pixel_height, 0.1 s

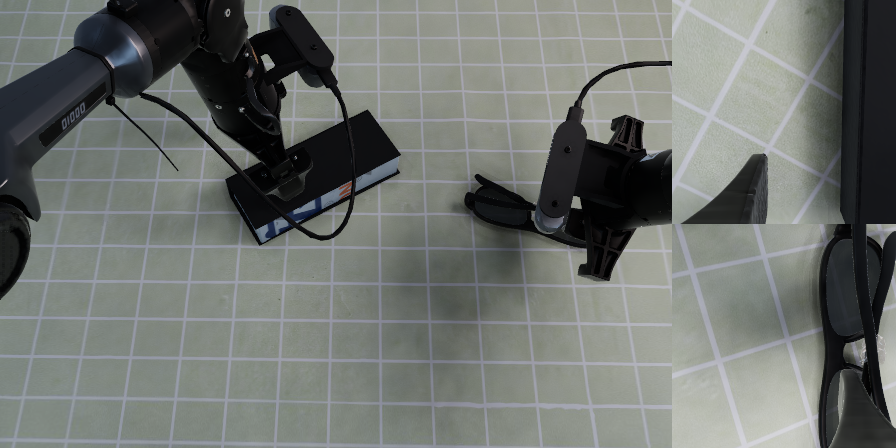R 205 651 358, -29 88 37, 27 -29 92, 30. L -81 643 423, 16 99 7, 48 -2 -88, 99. Camera 707, -2 89 46, 100 2 0

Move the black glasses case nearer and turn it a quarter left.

R566203059501500500501 L267148064500500500501
